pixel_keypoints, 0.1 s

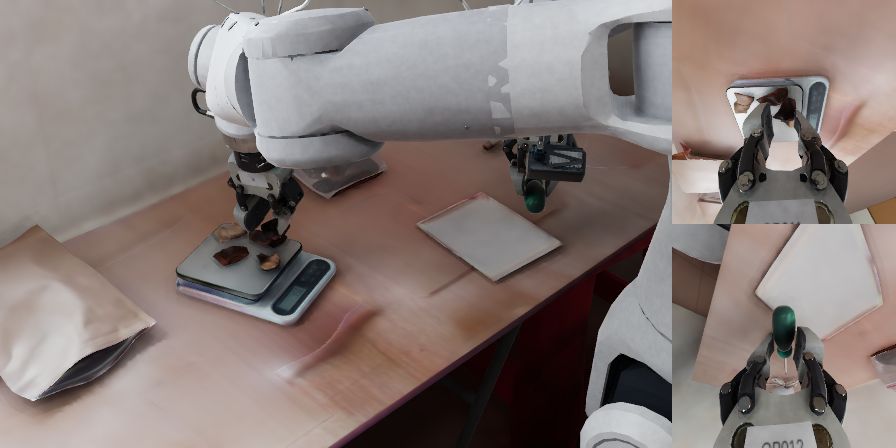R 270 -47 1260, -1 85 52, -99 -9 14, 27. L -81 -1 1180, 9 70 71, 89 26 -37, 28. Camera 732, 0 -83 -56

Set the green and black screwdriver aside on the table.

R722321507724442508697441506 L453382513479496512451482511
